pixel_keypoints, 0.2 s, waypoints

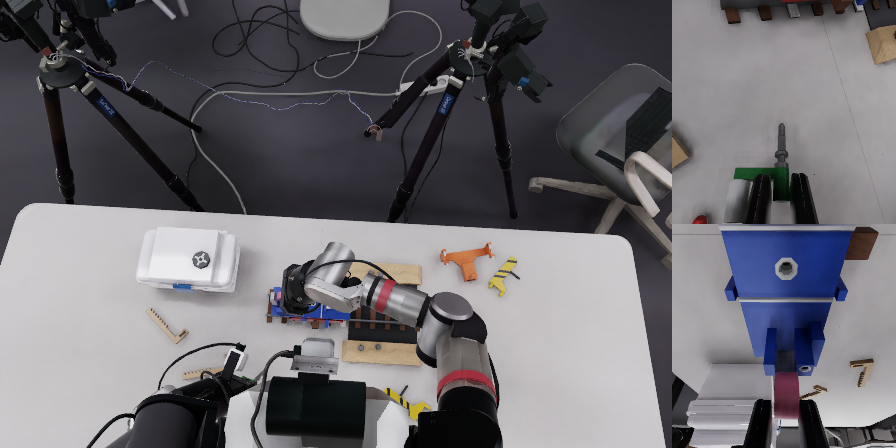R -126 175 1239, -46 30 84, -6 93 -37, 17. L -215 395 1223, 43 4 90, 88 23 -43, 11. Camera 1358, -1 -37 -93

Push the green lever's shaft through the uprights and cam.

R469591500450599498449611502 L403746497429718507422714500
